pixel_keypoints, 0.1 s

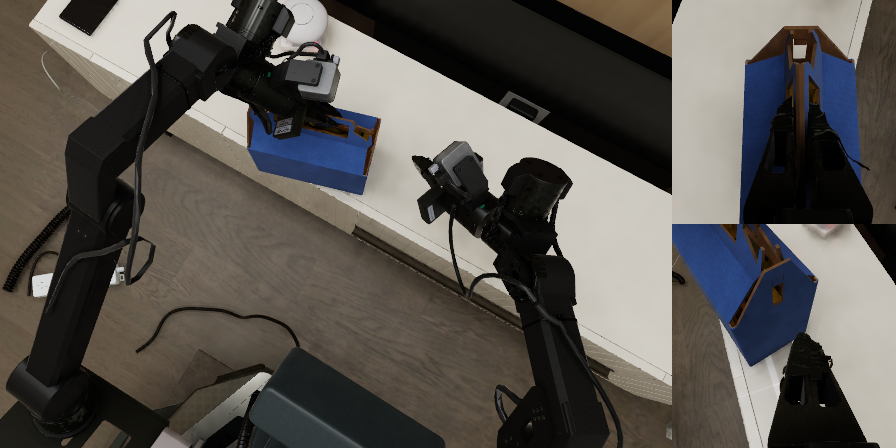R 118 -92 716, -58 -61 53, 77 -63 11, 0. L -1 -150 719, 76 27 59, -24 96 -14, 8. Camera 869, 0 -18 -98

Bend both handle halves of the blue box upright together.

L433302520497367520500345520
